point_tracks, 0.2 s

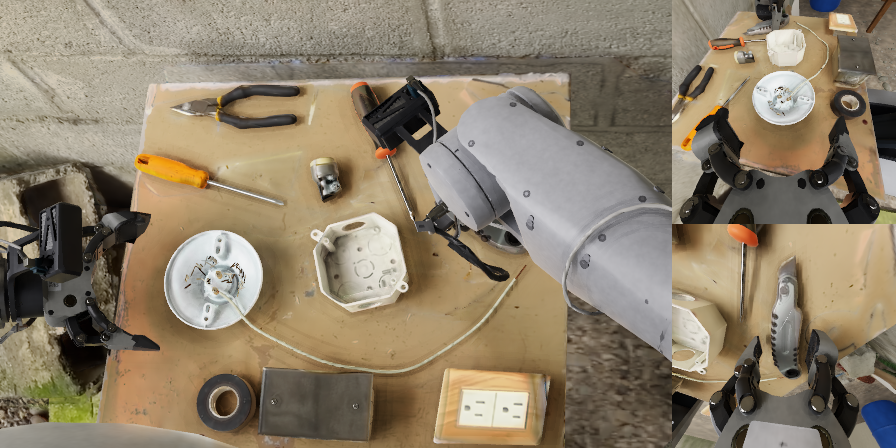R 139 -24 985, 5 11 99, 79 -62 3, 65. L -181 61 978, 97 -4 24, 12 94 -32, 121. Camera 956, -20 -30 -93
0: (482.8, 183.0, 0.866)
1: (438.7, 226.5, 0.983)
2: (502.6, 176.0, 0.986)
10: (37.2, 290.6, 0.949)
11: (163.8, 350.6, 0.955)
12: (155.2, 219.3, 1.001)

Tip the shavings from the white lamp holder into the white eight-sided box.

0: (484.2, 179.5, 0.850)
1: (438.2, 225.1, 0.968)
2: (505.5, 171.8, 0.971)
10: (68.4, 289.8, 0.960)
11: (193.6, 349.0, 0.966)
12: (183.5, 219.1, 1.012)
